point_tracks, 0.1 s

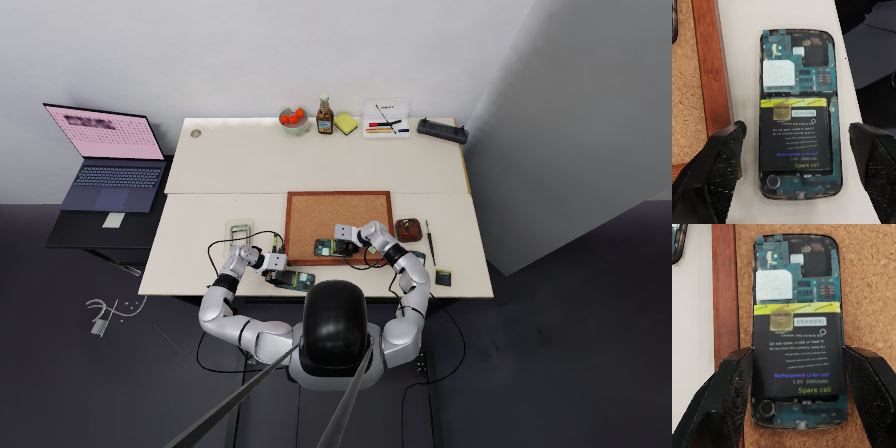R 18 76 1028, -62 31 72, 6 -90 44, 51. L -166 165 980, 63 45 64, -17 88 -45, 60. Camera 1002, -1 -44 -90
0: (365.2, 236.2, 0.941)
1: (340.6, 255.8, 1.012)
2: (341.7, 236.6, 1.043)
10: (256.7, 260.5, 0.903)
11: (282.8, 285.7, 0.962)
12: (288.6, 262.6, 0.997)

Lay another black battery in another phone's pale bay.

0: (365.3, 237.4, 0.948)
1: (341.2, 251.3, 1.027)
2: (341.7, 243.1, 1.041)
10: (256.7, 260.5, 0.903)
11: (282.8, 285.6, 0.962)
12: (288.6, 262.7, 0.997)
